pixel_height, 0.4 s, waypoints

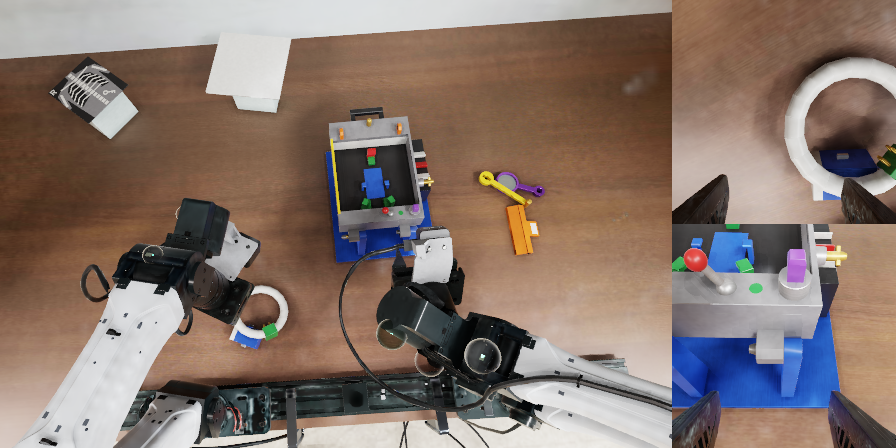R 119 671 170, -8 58 81, 100 0 9, 50. L -190 702 109, 0 100 4, 91 2 -42, 53. Camera 791, -1 95 31, 100 1 0

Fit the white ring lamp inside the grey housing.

R415254120500500500501 L228299085499500497501
